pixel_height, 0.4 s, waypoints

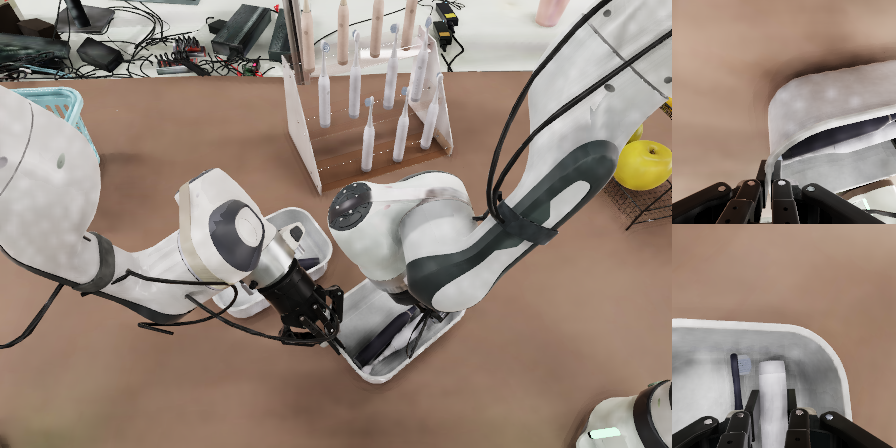R 172 735 343, 44 90 2, 59 -27 -76, 25. L 0 706 269, 55 74 -38, 76 -27 59, 8. Camera 769, 0 80 59, 100 0 0

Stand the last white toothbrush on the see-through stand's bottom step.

R419318026499501502500 L335346059499500501492
